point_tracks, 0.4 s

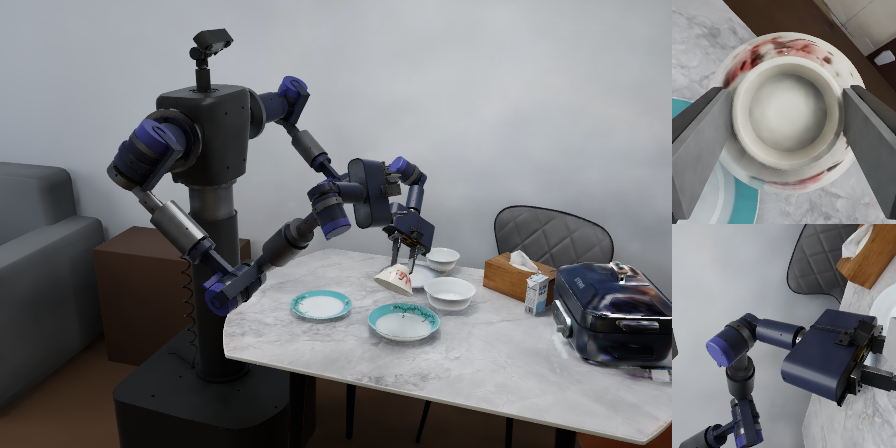R 156 -74 1569, 61 -3 80, 15 99 -8, 90. L 180 113 1721, -22 78 -58, -80 -49 -36, 47. Camera 907, 0 -94 -34
0: (371.7, 193.6, 1.473)
1: (395.4, 172.4, 1.573)
2: (402.3, 216.1, 1.564)
10: (408.9, 230.6, 1.791)
11: (392.9, 259.8, 1.709)
12: (411.6, 271.2, 1.733)

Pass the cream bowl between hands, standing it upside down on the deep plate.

0: (372.0, 194.9, 1.478)
1: (395.5, 174.0, 1.578)
2: (402.2, 217.4, 1.569)
10: (401.2, 249.7, 1.787)
11: (397.7, 292.5, 1.776)
12: (405.6, 292.5, 1.778)
